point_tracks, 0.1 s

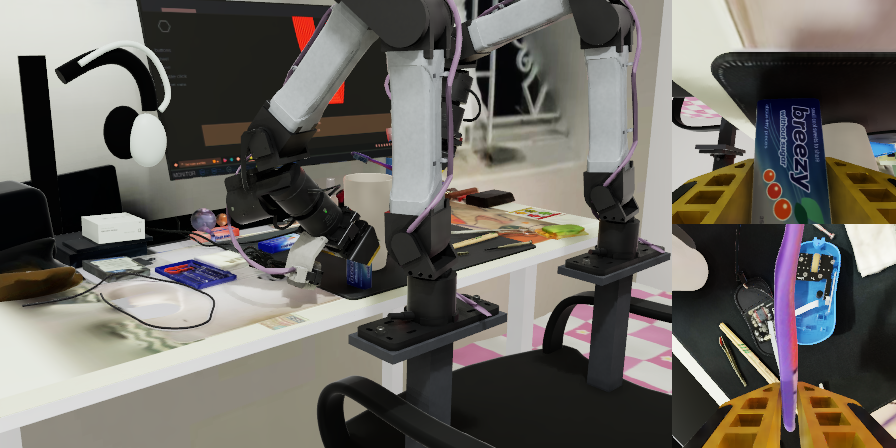R 170 -87 1342, -27 96 9, 0 -9 100, 9. L 32 46 1111, 54 57 62, -66 -17 74, 42. Camera 366, 0 -97 -24
0: (448.0, 112.1, 1.331)
1: (430.6, 176.5, 1.327)
2: (428.6, 176.0, 1.356)
10: (312.3, 208.4, 1.037)
11: (343.6, 250.8, 1.134)
12: (371.5, 258.9, 1.088)

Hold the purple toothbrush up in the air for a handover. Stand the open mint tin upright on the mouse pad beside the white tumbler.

0: (444.6, 99.8, 1.335)
1: (420.4, 159.8, 1.318)
2: (414.9, 159.4, 1.336)
10: (311.0, 209.1, 1.039)
11: (334.6, 249.1, 1.149)
12: (377.2, 262.9, 1.078)
